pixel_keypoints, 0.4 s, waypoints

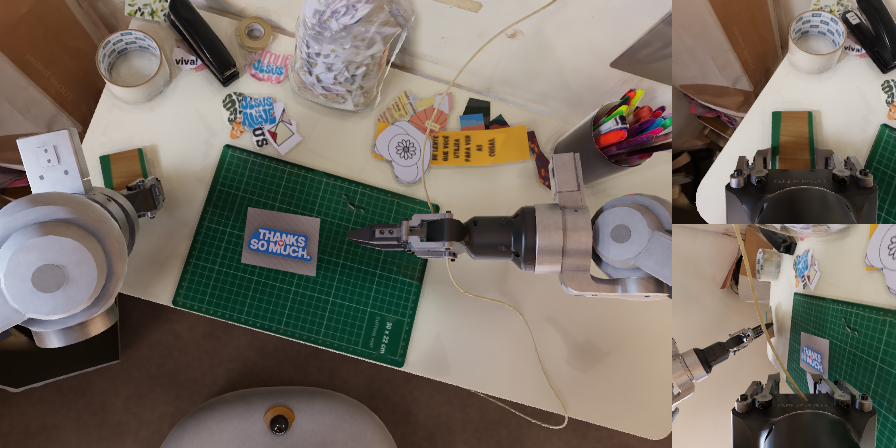R 28 15 630, -96 0 28, 27 21 94, 33. L -257 -42 666, -19 -23 95, 96 -23 14, 53. Camera 700, 11 -20 -97

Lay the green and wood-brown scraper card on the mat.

R629520500519512503529524497 L284504461348465463295451472
